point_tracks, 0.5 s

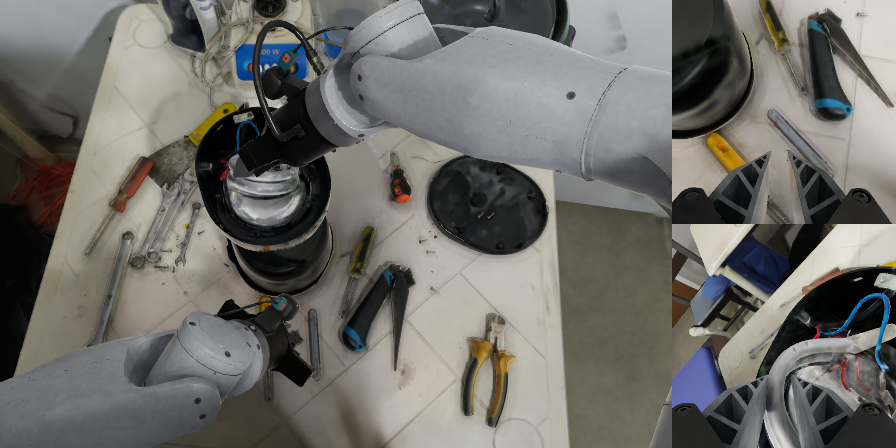R -109 -64 696, -68 32 66, 54 -39 75, 14. L -65 152 816, 28 1 96, 78 58 -23, 11. Camera 909, 0 -37 -93
0: (310.0, 126.0, 0.616)
1: (234.5, 174.7, 0.683)
2: (253.5, 165.3, 0.708)
10: (252.9, 350.9, 0.701)
11: (297.7, 340.4, 0.813)
12: (280.7, 326.5, 0.820)

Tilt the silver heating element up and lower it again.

0: (309.5, 178.8, 0.623)
1: (242.3, 200.8, 0.706)
2: (256.3, 187.0, 0.721)
10: (253.0, 350.9, 0.701)
11: (297.7, 340.4, 0.813)
12: (281.0, 326.6, 0.820)
